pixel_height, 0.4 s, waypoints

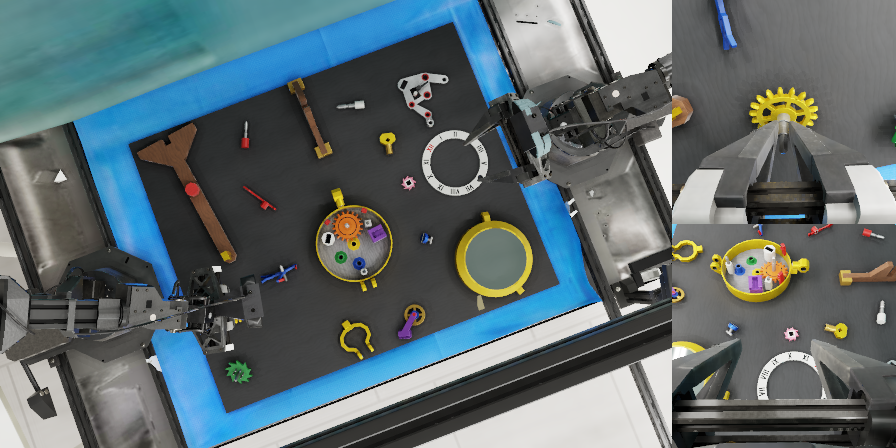R 235 1156 199, -77 57 -30, -37 0 93, 56. L -205 1313 -56, 27 96 1, 18 -4 -98, 8. Camera 1361, 0 100 8, 100 0 0

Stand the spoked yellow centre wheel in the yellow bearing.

R478159204500500500500 L229308067500500495492
